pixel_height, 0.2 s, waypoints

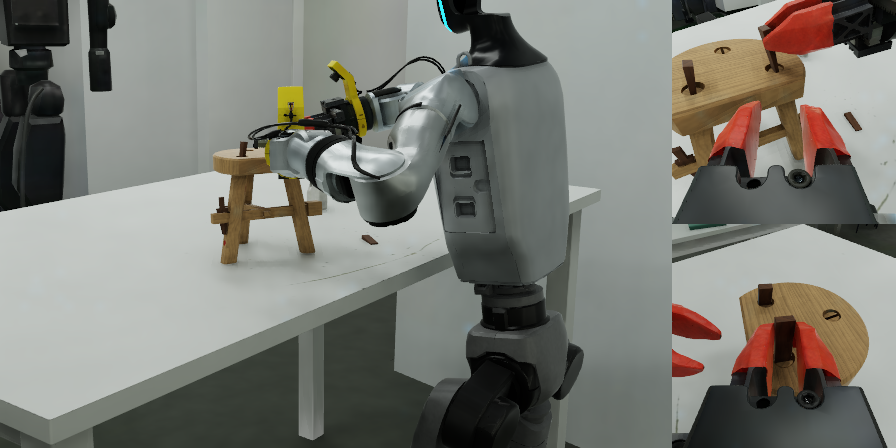R -71 170 1315, -95 22 -23, -24 0 97, 12. L -63 192 1249, -7 18 98, 100 0 7, 25. Camera 352, 0 23 97, 100 -1 0

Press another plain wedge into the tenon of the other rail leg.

R287140173500500500488 L290156160500501499500
